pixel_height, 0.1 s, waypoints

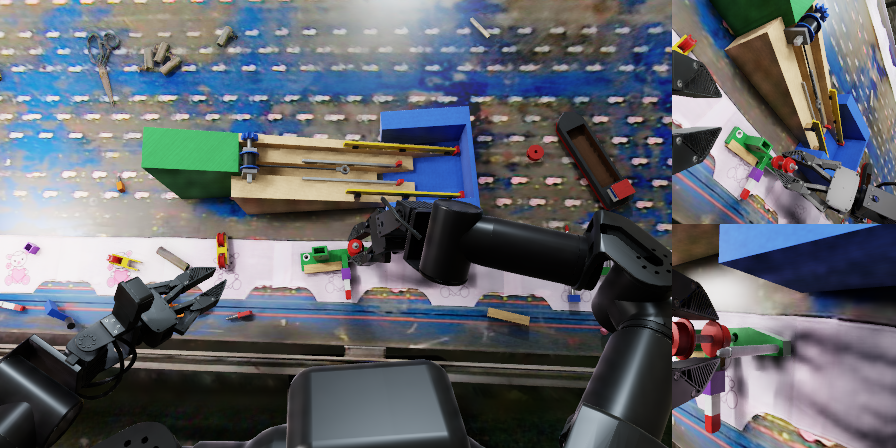R -29 1045 206, -49 87 -6, 10 -1 -99, 34. L -286 900 121, 55 64 53, 69 0 -72, 27. Camera 1102, -7 97 24, 100 7 0

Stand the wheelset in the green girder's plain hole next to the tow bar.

R356249057500499500487 L214280202501501500501
